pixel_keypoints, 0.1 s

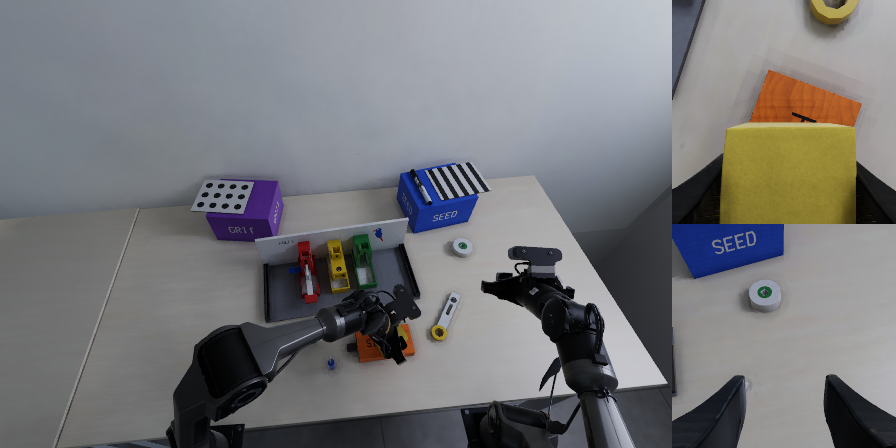R 376 118 727, 11 -12 99, 99 7 -10, 46. L 127 261 808, 34 45 82, 43 70 -57, 61. Camera 874, -3 -62 -79

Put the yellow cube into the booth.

R702610500657580501693584500 L541647500561685503546644497
